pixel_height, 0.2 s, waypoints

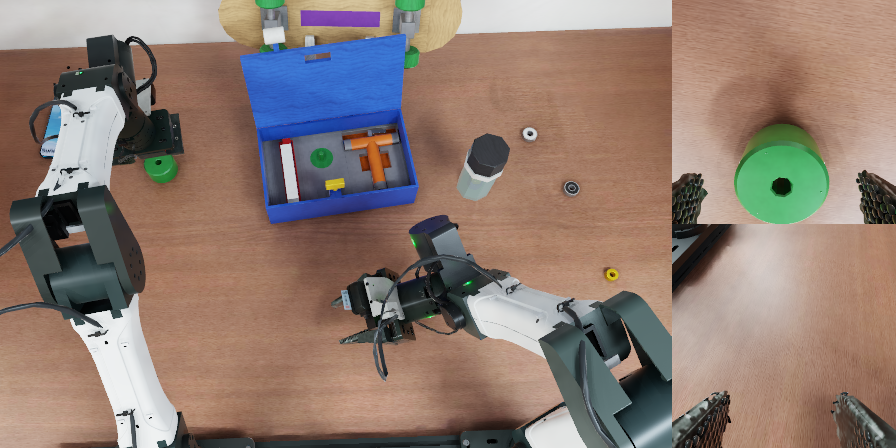R 2 819 169, -89 42 -18, -21 -2 98, 49. L -321 834 464, -4 98 19, 98 0 19, 75. Camera 891, -1 93 37, 100 1 0

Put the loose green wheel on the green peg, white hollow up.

R344321071500499499501 L158162032495500499500
